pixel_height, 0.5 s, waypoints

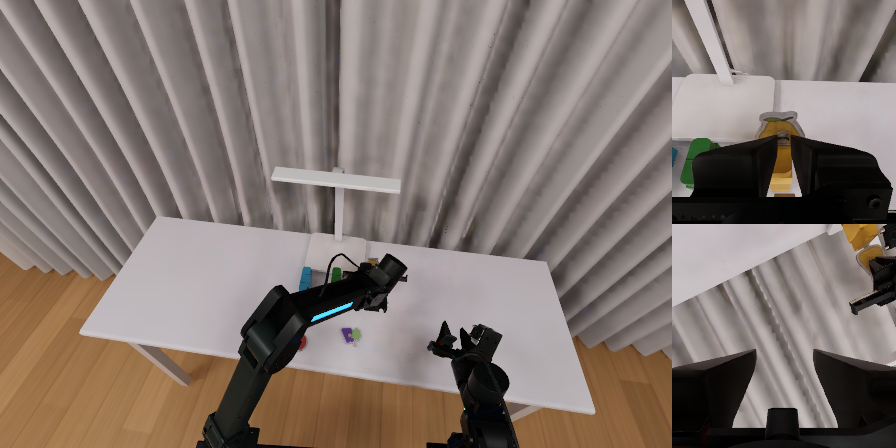R 284 754 319, 5 29 96, -89 -41 17, 47. L 116 808 529, 9 65 76, 99 0 -11, 10. Camera 983, 0 76 65, 100 -1 0

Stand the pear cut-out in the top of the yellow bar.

R453329230500500500501 L374269166500498499490
